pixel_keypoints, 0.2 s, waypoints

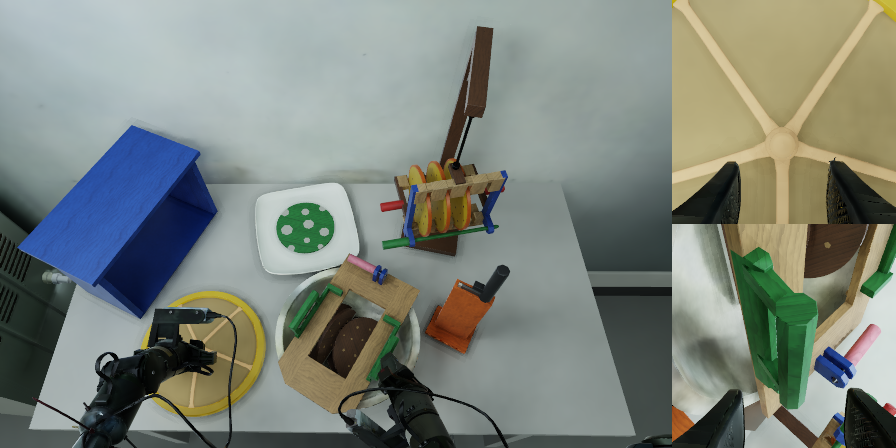R 102 246 772, -21 -40 89, -60 -67 -44, 41. L -280 240 862, 4 10 99, 100 3 -4, 35. Camera 944, -2 -51 -86

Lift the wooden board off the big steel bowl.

R581786516566721516545691515 L328706500371688500340686500
